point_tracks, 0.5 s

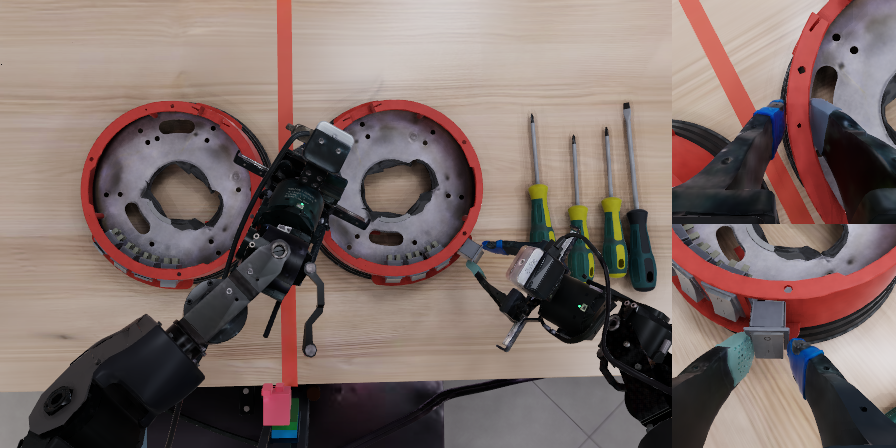R 178 41 751, -68 -40 61, 55 -83 6, 24. L -20 -87 742, 20 -62 76, 88 45 13, 13. Camera 808, 4 0 -100
0: (569.4, 304.1, 0.677)
1: (470.8, 272.2, 0.749)
2: (490.0, 242.2, 0.752)
10: (294.1, 212.2, 0.651)
11: (331.3, 159.5, 0.744)
12: (307.3, 146.8, 0.740)

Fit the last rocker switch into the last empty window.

0: (557.6, 310.4, 0.689)
1: (468.2, 260.5, 0.753)
2: (478.0, 247.8, 0.754)
10: (294.3, 216.9, 0.656)
11: (326.8, 164.4, 0.751)
12: (312.5, 156.8, 0.749)
